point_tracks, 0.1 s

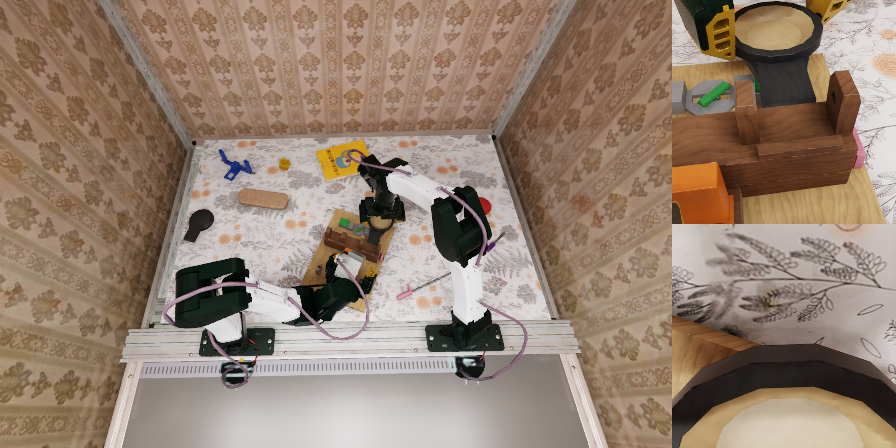R 140 -12 1041, 4 47 88, 100 -3 -3, 80. L 58 112 922, 48 -52 70, 86 41 -29, 78. Camera 958, -3 -49 -87
0: (384.3, 199.5, 0.935)
1: (364.9, 220.7, 1.042)
2: (396.9, 219.6, 1.040)
10: (336.1, 293.4, 0.838)
11: (372.9, 272.6, 0.908)
12: (341.7, 256.7, 0.936)

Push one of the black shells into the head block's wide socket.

0: (383.8, 200.4, 0.934)
1: (370.7, 221.5, 1.040)
2: (389.7, 220.9, 1.039)
10: (336.2, 293.4, 0.838)
11: (373.1, 272.6, 0.908)
12: (341.7, 256.7, 0.936)
